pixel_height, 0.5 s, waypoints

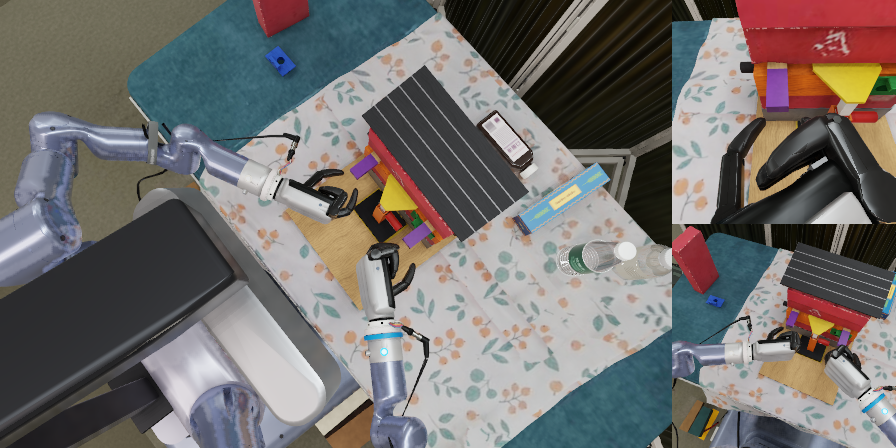R 126 934 85, 60 65 45, -61 1 80, 35, tips -36 66 129, -36 122 136, -33 84 80, -50 84 71, -68 90 65. L 23 946 230, 61 65 46, 59 1 -80, 35, tips 46 62 130, 50 119 136, 39 83 80, 54 85 69, 70 91 59. Camera 1108, 0 99 16, 100 0 0

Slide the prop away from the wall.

R427290186500500500564t501474500i501524502m500500500r500500500 L358204113497502500509i500500500
